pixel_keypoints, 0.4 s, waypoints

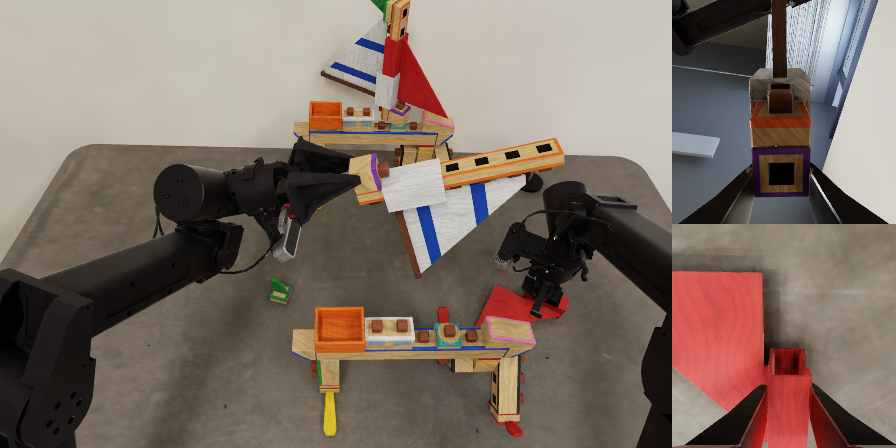R 358 117 788, 8 53 85, 53 -74 41, 24. L 18 -61 515, 96 -14 -24, 9 -67 74, 31. Camera 716, 1 -65 -76

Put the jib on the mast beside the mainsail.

R730528473703585482706571470 L418446491514412472512424513
